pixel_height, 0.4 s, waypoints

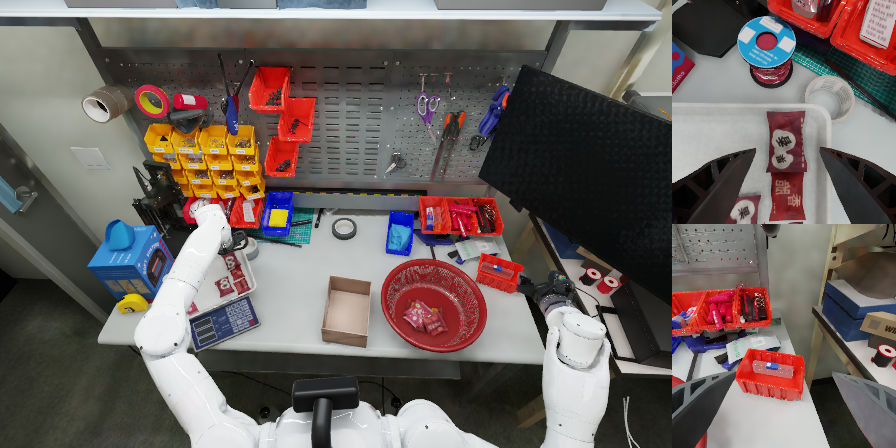R 589 860 558, 23 47 85, 97 0 -26, 77. L -411 957 741, -21 91 37, 87 0 49, 52. Camera 1120, -1 74 67, 100 2 0

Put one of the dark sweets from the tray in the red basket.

R537277260500500500500 L231261092500498500501
